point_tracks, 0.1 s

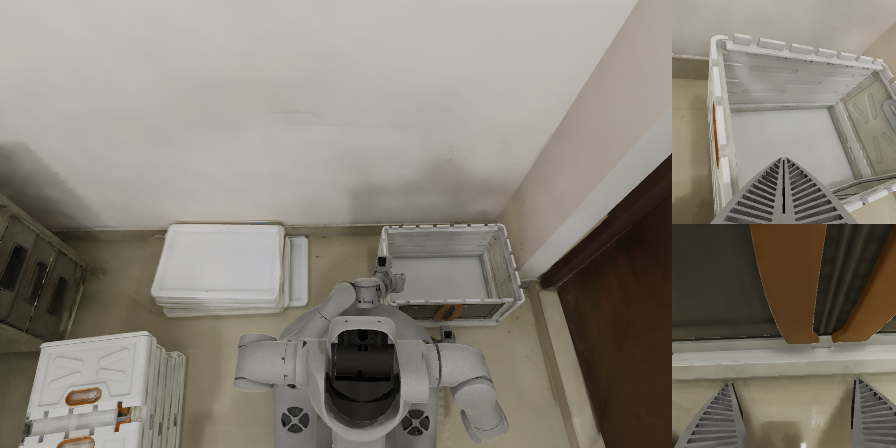R 427 464 1698, 1 -15 99, 100 -2 -2, 119. L 247 196 1483, 47 -2 88, 88 -3 -47, 0. Camera 1725, -2 -51 -86
0: (442.2, 344.4, 1.580)
1: (419.0, 331.9, 1.699)
2: (451.4, 331.6, 1.697)
10: (390.8, 281.1, 1.377)
11: (404.3, 276.3, 1.478)
12: (399.2, 276.1, 1.487)

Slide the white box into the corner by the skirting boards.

0: (440.8, 343.5, 1.583)
1: (417.3, 331.2, 1.702)
2: (449.8, 330.4, 1.702)
10: (388.5, 282.8, 1.373)
11: (401.8, 276.8, 1.475)
12: (396.7, 276.6, 1.484)
